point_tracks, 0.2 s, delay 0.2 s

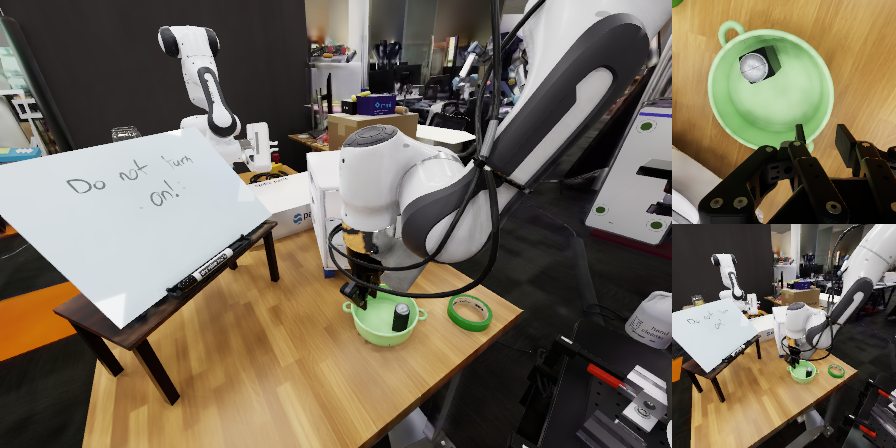R 65 155 548, 6 79 61, -65 50 -58, 34. Camera 532, -2 -87 -50
0: (367.8, 257.2, 0.475)
1: (374.5, 290.0, 0.564)
2: (359.5, 307.1, 0.533)

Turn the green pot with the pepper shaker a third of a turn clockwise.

0: (365.8, 271.4, 0.471)
1: (374.1, 302.7, 0.558)
2: (360.6, 321.8, 0.525)
